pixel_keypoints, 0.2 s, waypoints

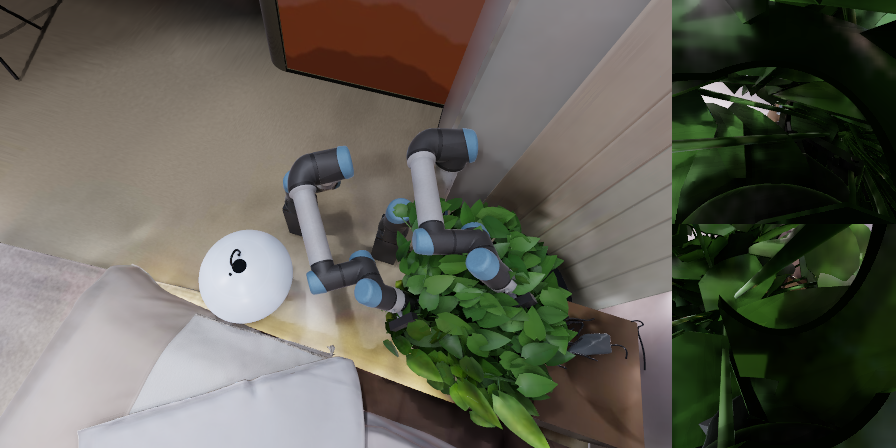R 303 290 1133, 76 33 57, -65 52 56, 50. L 592 248 1016, 74 51 44, -68 55 49, 11. Camera 1629, 0 -42 -91

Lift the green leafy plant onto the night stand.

R541594473562607503546617483 L698634470714658471721653476
